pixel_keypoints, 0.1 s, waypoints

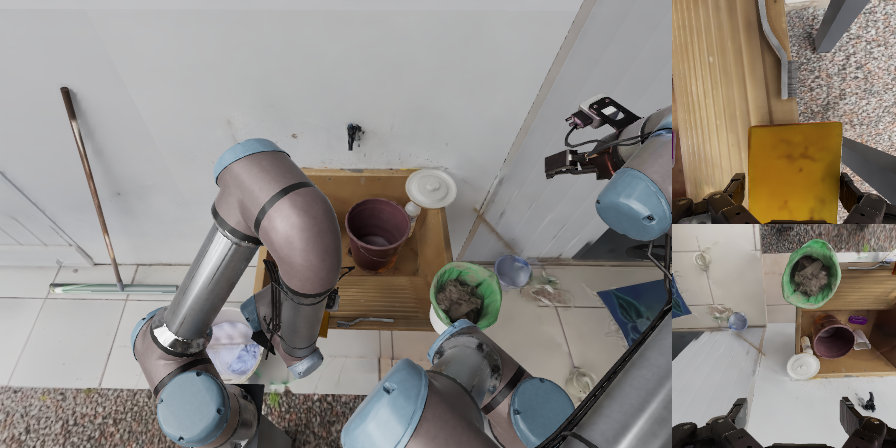R 433 -93 727, 0 8 100, -100 -5 1, 88. L -78 283 1177, 1 54 84, -17 83 -53, 87. Camera 1856, -1 -54 -84

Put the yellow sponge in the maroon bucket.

L471620504470669504477618504
